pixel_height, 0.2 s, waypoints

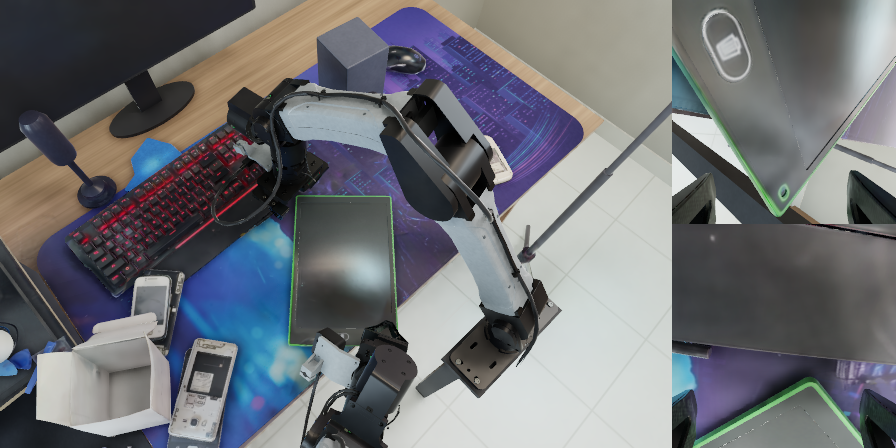R -80 739 418, -4 100 -3, 61 5 79, 82. L 73 749 153, 23 69 69, 24 -73 64, 66. Camera 766, 0 90 44, 100 0 0

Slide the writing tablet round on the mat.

R298201017499500498501 L385343024501504497501
